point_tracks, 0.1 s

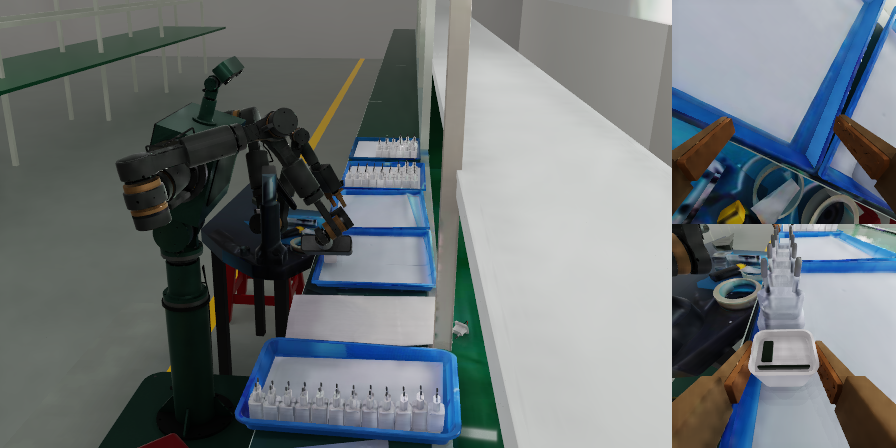R -17 80 2079, 7 17 98, 100 2 -8, 39. L 8 -71 2400, 50 82 27, 42 5 -91, 72. Camera 836, 0 -94 -34
0: (326.8, 244.7, 1.961)
1: (320.6, 250.3, 2.081)
2: (339.9, 250.7, 2.077)
10: (320.9, 174.7, 2.367)
11: (344.0, 203.8, 2.358)
12: (332.9, 203.3, 2.441)

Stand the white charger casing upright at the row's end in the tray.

0: (326.6, 245.4, 1.962)
1: (322.4, 251.2, 2.082)
2: (338.2, 251.5, 2.078)
10: (320.9, 174.7, 2.367)
11: (344.0, 203.9, 2.358)
12: (332.9, 203.3, 2.442)
